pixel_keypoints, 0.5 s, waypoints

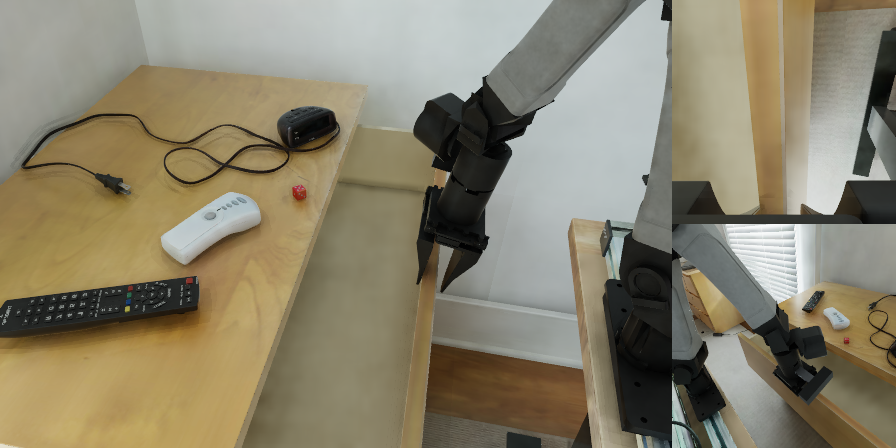R 130 75 750, -22 73 64, 95 31 -2, 31. Camera 476, 0 -78 -63

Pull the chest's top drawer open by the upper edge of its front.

R683500482635595486669609483
